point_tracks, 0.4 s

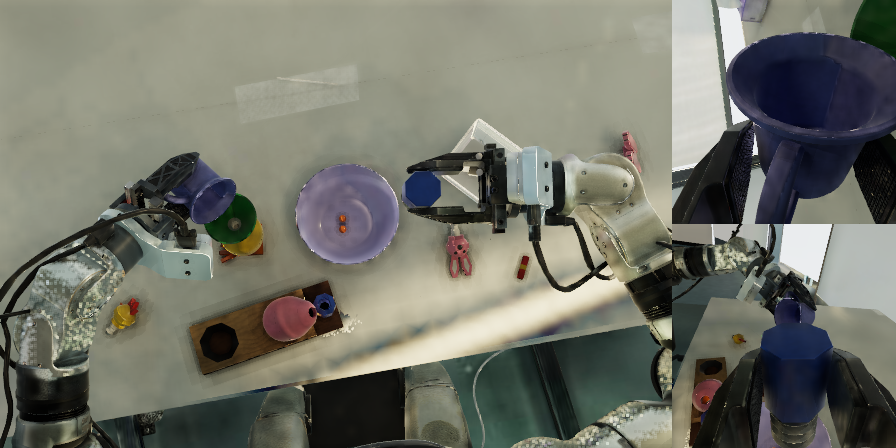R 79 -31 600, -100 1 4, -1 -100 6, 33. L -156 -48 687, 49 -64 59, -12 62 78, 47. Camera 822, 0 -22 -98
0: (546.5, 188.9, 0.596)
1: (419.7, 218.7, 0.598)
2: (418.6, 163.4, 0.601)
10: (116.5, 253.3, 0.616)
11: (194.9, 199.7, 0.713)
12: (191.4, 158.0, 0.660)

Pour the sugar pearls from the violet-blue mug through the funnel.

0: (546.4, 189.3, 0.596)
1: (419.3, 201.6, 0.599)
2: (418.9, 180.8, 0.601)
10: (114.1, 251.5, 0.612)
11: (192.7, 183.2, 0.689)
12: (191.0, 168.5, 0.670)
